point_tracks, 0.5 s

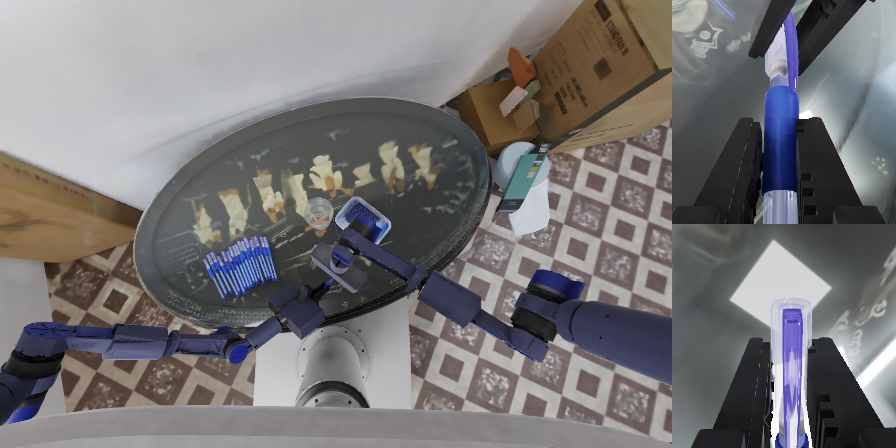R 0 148 865, -5 30 95, 79 60 -15, 9. L -35 189 857, 71 -42 56, 70 39 -59, 10. Base. Head 0 76. Camera 932, 0 -22 -97
0: (338.5, 267.2, 0.751)
1: (332.1, 270.6, 0.867)
2: (339.8, 276.8, 0.863)
10: (291.5, 312.4, 0.789)
11: (327.4, 291.0, 0.848)
12: (320.6, 285.7, 0.866)
base: (0.000, 0.000, 0.000)
head: (0.000, 1.324)

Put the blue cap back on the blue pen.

0: (334.1, 274.0, 0.744)
1: (331.4, 274.6, 0.862)
2: (336.8, 278.7, 0.859)
10: (291.5, 312.5, 0.789)
11: (326.4, 290.2, 0.851)
12: (321.8, 286.6, 0.863)
